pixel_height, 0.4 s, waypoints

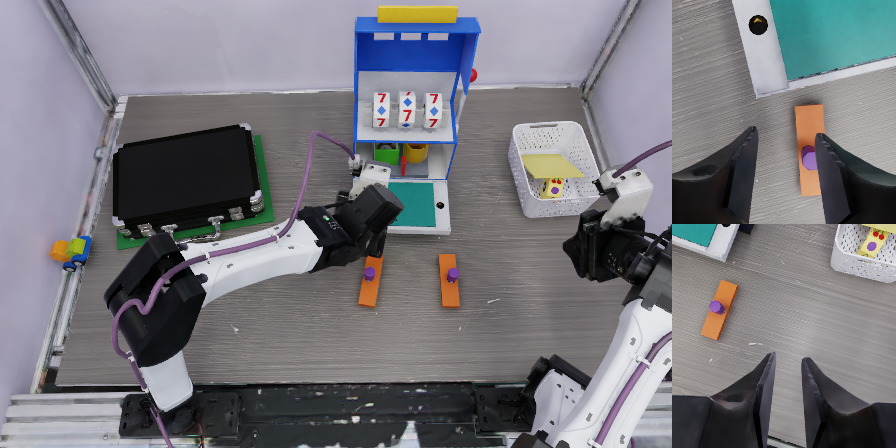R 346 720 370, -23 57 79, 96 0 28, 19. L 26 853 463, 17 71 68, 97 1 -25, 43. Camera 970, -2 87 49, 100 2 0

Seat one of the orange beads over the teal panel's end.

R576243250500500500501 L373268068509492497504
